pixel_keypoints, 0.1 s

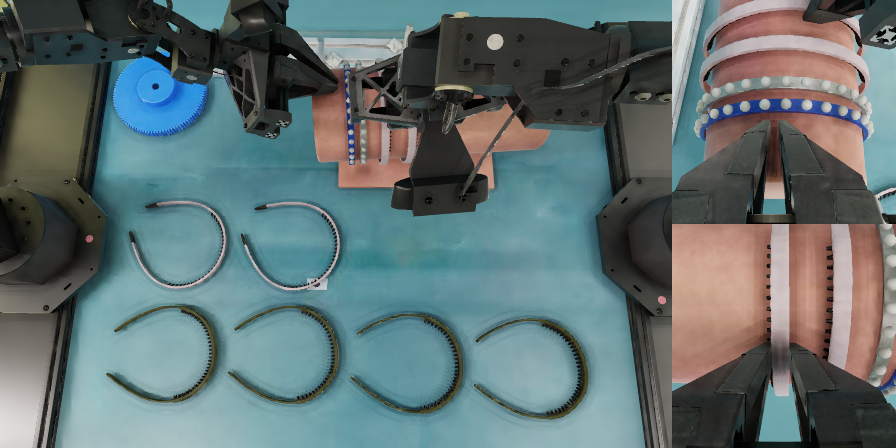R 89 -139 537, 1 -9 100, -100 8 2, 8. L -8 -165 542, 86 9 51, 5 97 -26, 0. Camera 690, -2 -26 -96

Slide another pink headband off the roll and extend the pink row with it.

R596290505585321504568324504 L395256518491310521491289521
